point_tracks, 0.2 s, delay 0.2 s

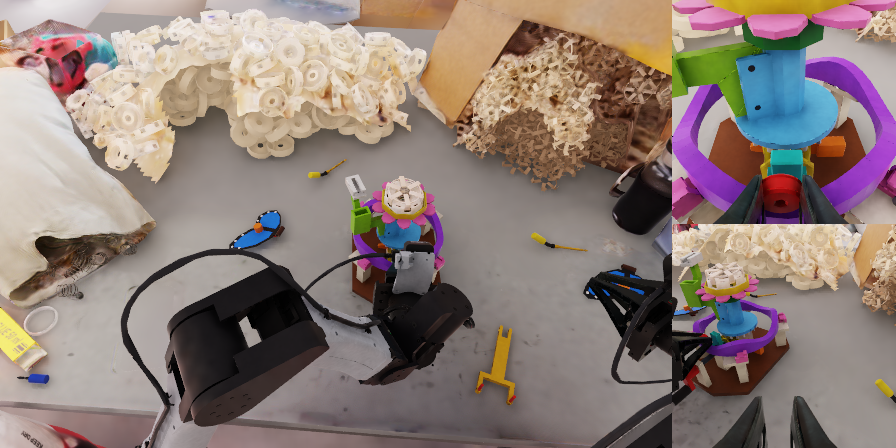R 359 80 608, -53 -51 67, 84 -39 37, 16. L 112 71 781, 1 -58 81, 100 3 1, 20. Camera 752, 0 -62 -78
0: (700.1, 346.3, 0.527)
1: (595.6, 289.8, 0.601)
2: (612.3, 278.3, 0.614)
10: (409.1, 317.7, 0.684)
11: (412.7, 265.7, 0.781)
12: (389.2, 265.0, 0.781)

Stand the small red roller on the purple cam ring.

0: (700.3, 346.2, 0.527)
1: (595.7, 289.8, 0.601)
2: (612.7, 277.9, 0.615)
10: (410.6, 317.5, 0.680)
11: (408.6, 264.3, 0.777)
12: (396.9, 264.1, 0.777)
